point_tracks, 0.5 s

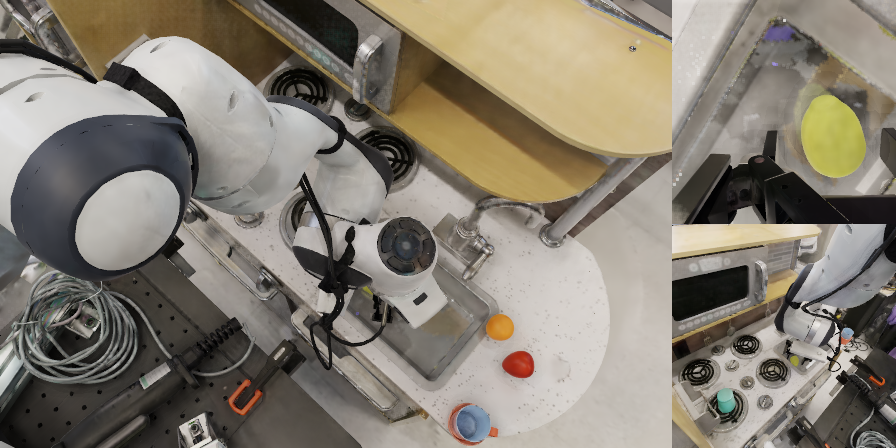R 79 107 973, -2 23 97, 12 -96 23, 70. Camera 960, 0 -37 -93
0: (389.1, 275.4, 0.856)
1: (378.7, 311.2, 0.962)
2: (384.1, 260.0, 0.983)

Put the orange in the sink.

0: (401.5, 262.6, 0.779)
1: (390.2, 304.3, 0.884)
2: (396.8, 249.1, 0.906)
